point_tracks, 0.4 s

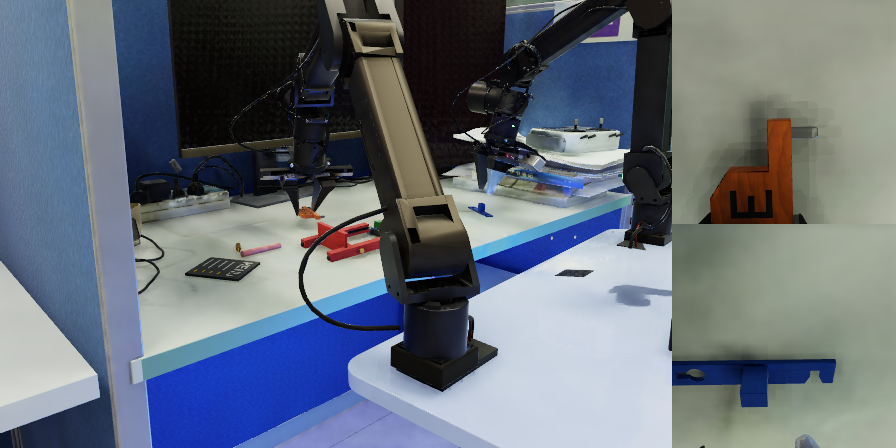R 308 -81 1110, -25 95 18, 22 23 -95, 31. L -58 -30 1013, -11 83 55, 95 -7 30, 27. Camera 267, 0 -97 -26
0: (504.1, 126.6, 1.089)
1: (480.6, 182.3, 1.134)
2: (492.7, 186.3, 1.086)
10: (310.8, 150.0, 0.948)
11: (317.3, 207.2, 1.020)
12: (292.8, 208.7, 1.006)

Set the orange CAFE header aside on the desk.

0: (504.2, 126.5, 1.089)
1: (480.8, 182.3, 1.134)
2: (492.5, 186.3, 1.087)
10: (335.0, 152.5, 0.966)
11: (323.9, 209.1, 1.031)
12: (316.0, 210.8, 1.018)
